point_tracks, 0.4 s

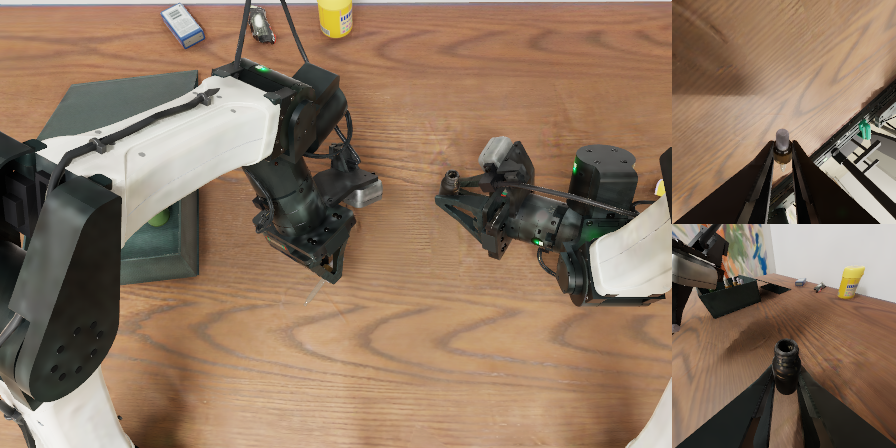R 144 -38 732, -79 -31 53, 56 -72 42, 22. L -10 51 670, 31 67 67, 69 33 -65, 18. Camera 711, -5 -44 -90
0: (543.9, 222.6, 0.669)
1: (442.3, 205.1, 0.724)
2: (458.0, 181.9, 0.741)
10: (289.8, 194.9, 0.589)
11: (339.2, 274.9, 0.657)
12: (316.6, 262.1, 0.682)

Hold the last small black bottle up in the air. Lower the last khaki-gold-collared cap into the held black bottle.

0: (520.3, 237.4, 0.650)
1: (412.8, 248.1, 0.683)
2: (415.2, 225.6, 0.696)
10: (273.3, 178.8, 0.559)
11: (360.1, 256.3, 0.598)
12: (358.2, 243.4, 0.618)
